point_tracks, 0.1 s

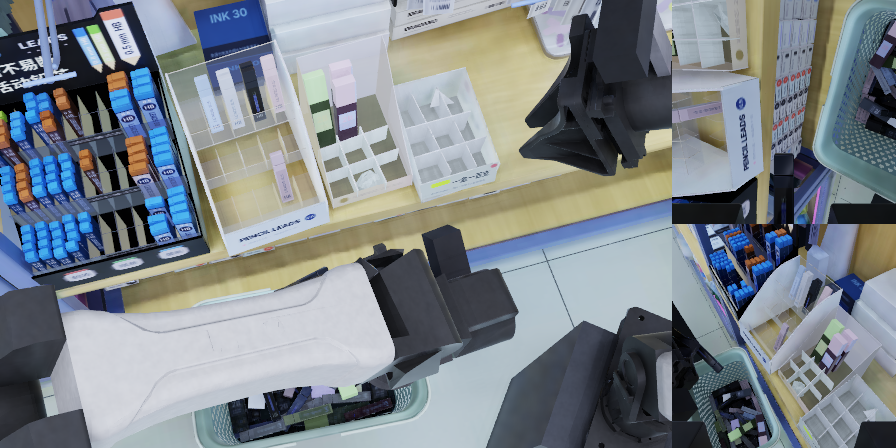R 167 -72 620, -79 2 61, 26 -89 37, 27. L -49 72 708, -26 -18 95, 28 93 25, 10. Camera 775, 0 -37 -93
0: (694.8, 120.9, 0.546)
1: (533.2, 160.9, 0.611)
2: (542.2, 113.0, 0.628)
10: (314.6, 341.4, 0.595)
11: (289.3, 314.2, 0.712)
12: (279.7, 285.2, 0.704)

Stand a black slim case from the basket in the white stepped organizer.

0: (694.8, 120.9, 0.546)
1: (533.2, 160.9, 0.611)
2: (542.2, 112.9, 0.628)
10: (301.4, 327.6, 0.557)
11: (271.4, 288.7, 0.672)
12: (270.4, 262.9, 0.665)
